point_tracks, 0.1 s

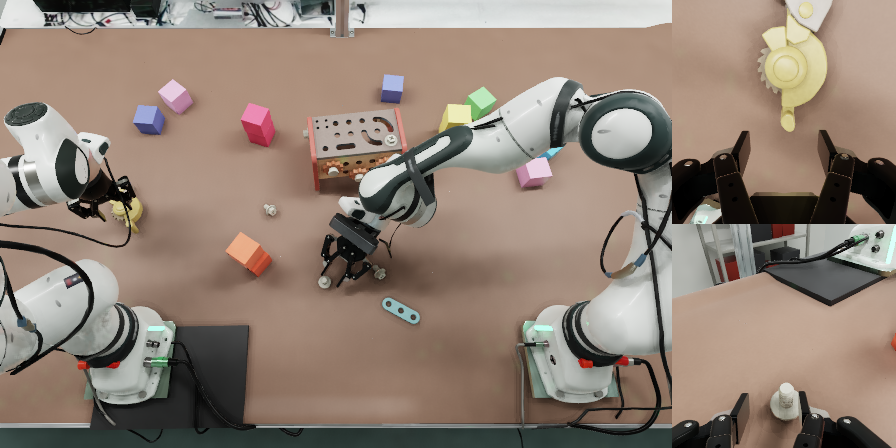R -9 137 1022, -51 82 27, -79 -57 22, 46. L -553 -31 1007, -4 46 89, 86 -44 26, 63. Camera 1040, 0 -35 -94
0: (356.9, 239.7, 0.989)
1: (342.6, 285.3, 1.015)
2: (322.1, 269.9, 1.029)
10: (92.4, 185.8, 0.901)
11: (132.7, 204.9, 1.018)
12: (99.7, 219.0, 0.996)

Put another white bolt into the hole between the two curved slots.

0: (352.9, 240.4, 0.995)
1: (337.1, 285.8, 1.016)
2: (317.3, 270.0, 1.031)
10: (92.4, 185.9, 0.901)
11: (132.6, 205.0, 1.018)
12: (99.8, 219.0, 0.996)
